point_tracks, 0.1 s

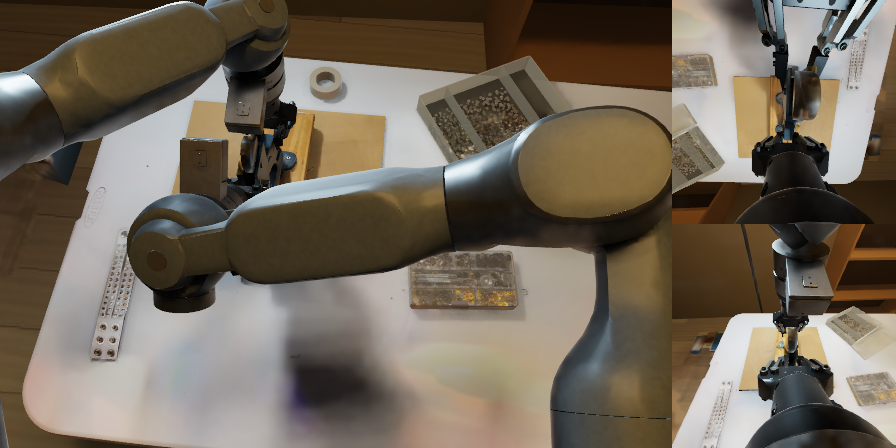R -116 -58 826, 9 -26 96, 99 7 -7, 27. L -103 -124 927, -1 32 95, -100 -8 2, 19. Camera 925, 0 -43 -90
0: (231.3, 202.0, 0.711)
1: (236.9, 181.7, 0.828)
2: (270.1, 184.0, 0.825)
10: (262.4, 107.0, 0.814)
11: (258.5, 144.5, 0.928)
12: (283.0, 146.4, 0.927)

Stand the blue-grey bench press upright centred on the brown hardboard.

0: (231.0, 204.9, 0.717)
1: (246.0, 185.5, 0.833)
2: (259.9, 186.3, 0.832)
10: (264.1, 109.0, 0.819)
11: (266.0, 146.5, 0.933)
12: (278.5, 147.5, 0.933)
